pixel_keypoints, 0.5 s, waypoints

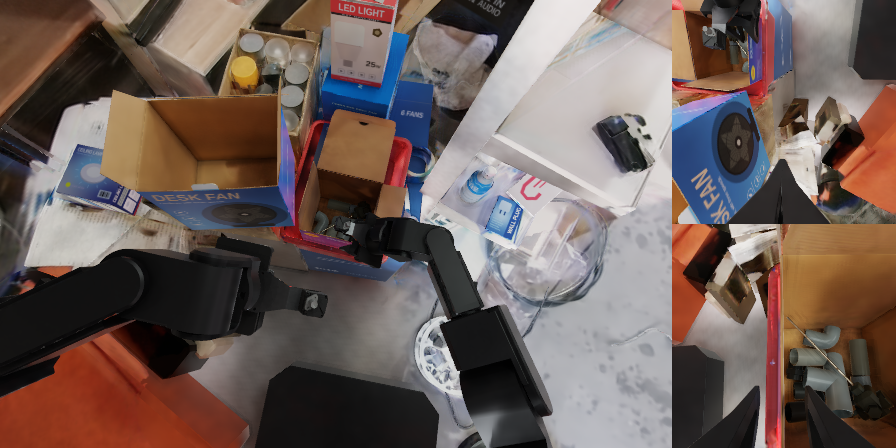R 24 40 808, -62 6 78, 25 -93 27, 32. L -107 77 497, 8 8 99, -21 98 -6, 0. Camera 976, 0 -28 -96

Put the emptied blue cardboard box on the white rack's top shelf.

R549523500509532505511519495
